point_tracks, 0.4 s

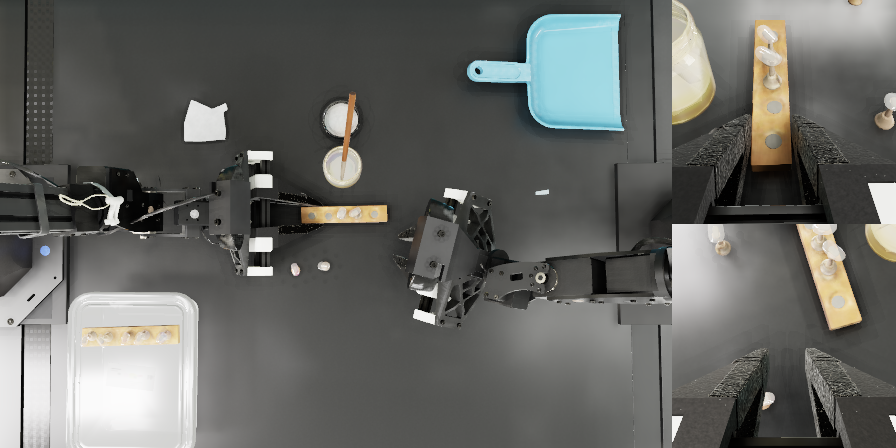R 84 30 732, -62 -12 77, 25 -97 5, 22. L -29 -12 766, 93 1 37, 0 100 -4, 20. Camera 778, -1 -3 -100
0: (484.1, 265.8, 0.639)
1: (400.4, 265.0, 0.731)
2: (408.9, 231.9, 0.733)
10: (220.1, 213.5, 0.722)
11: (313.5, 230.6, 0.765)
12: (313.4, 199.5, 0.767)

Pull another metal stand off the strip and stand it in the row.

0: (470.2, 219.3, 0.640)
1: (387.4, 243.5, 0.726)
2: (387.5, 205.6, 0.729)
10: (220.0, 213.6, 0.722)
11: (313.4, 222.8, 0.766)
12: (313.4, 207.3, 0.767)
